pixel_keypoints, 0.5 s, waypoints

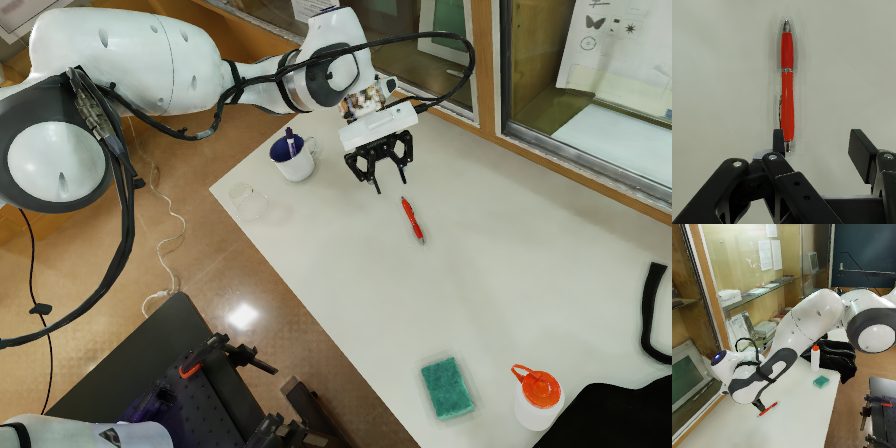R 115 -85 820, 37 76 53, -92 36 13, 52. Camera 714, -33 -54 -78

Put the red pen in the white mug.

R543366507577432501545451501
